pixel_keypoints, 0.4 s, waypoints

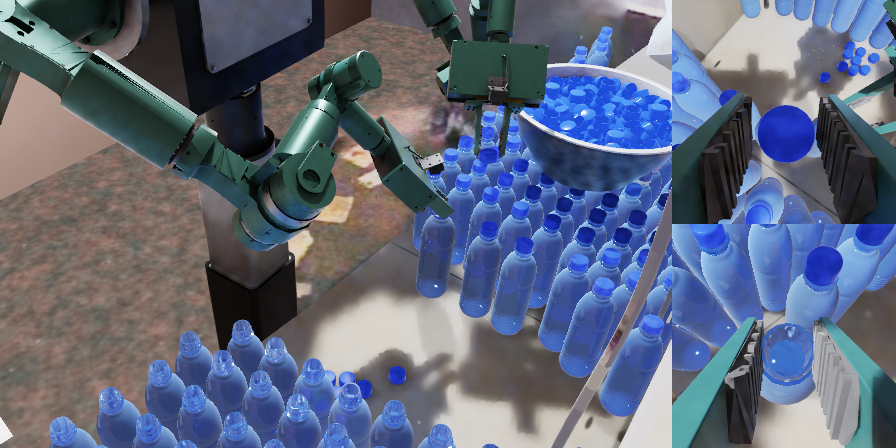R 177 -33 1069, 65 53 54, 16 60 -78, 24. L 248 -124 1021, -10 99 -6, -99 -9 11, 32. Base. Camera 873, 0 -78 -62

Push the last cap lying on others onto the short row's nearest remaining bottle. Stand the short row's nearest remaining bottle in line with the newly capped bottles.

R567411517605461515612481519 L659276500638383499667388500 B499501500
